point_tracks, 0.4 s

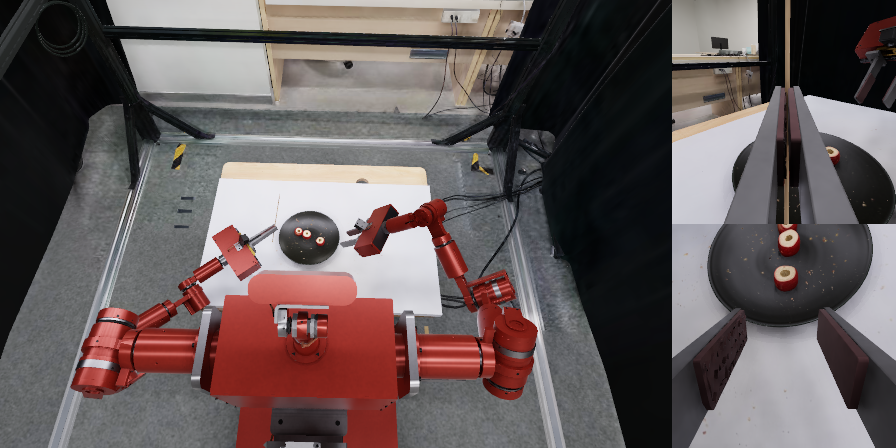R 37 47 1291, -64 22 74, 42 -71 56, 42. L -199 15 1266, 81 -54 23, 58 70 -42, 1. Camera 1257, 2 -49 -87
0: (374.1, 231.2, 1.203)
1: (343.7, 246.0, 1.274)
2: (351.4, 231.7, 1.309)
10: (239.6, 250.1, 1.239)
11: (274.4, 231.2, 1.262)
12: (271.0, 226.5, 1.271)

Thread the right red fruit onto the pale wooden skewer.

0: (346.6, 222.3, 1.252)
1: (316.2, 239.4, 1.306)
2: (318.8, 223.2, 1.337)
10: (236.5, 248.1, 1.247)
11: (270.7, 228.7, 1.259)
12: (267.6, 224.1, 1.267)
